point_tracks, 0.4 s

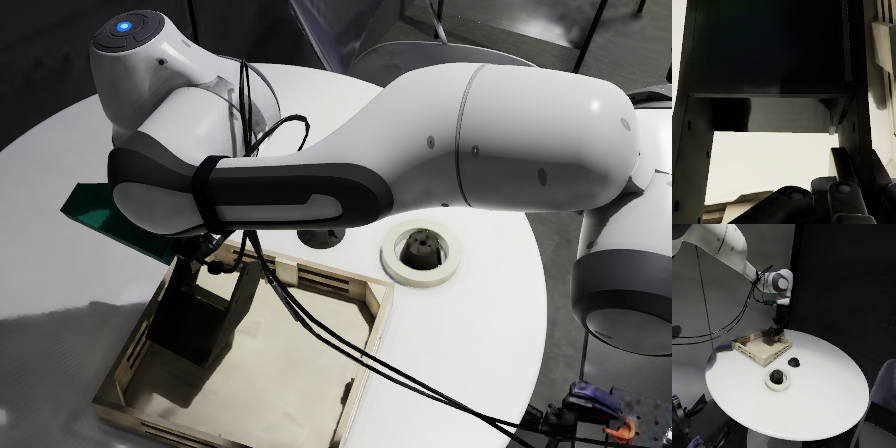R -183 43 943, 1 63 77, -86 -39 33, 6. Camera 884, 0 -64 -77
0: (172.0, 194.9, 0.851)
1: (197.4, 263.0, 0.939)
2: (180.7, 254.6, 0.948)

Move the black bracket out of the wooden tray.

0: (211.7, 159.8, 0.877)
1: (232.1, 226.6, 0.969)
2: (217.0, 223.6, 0.972)
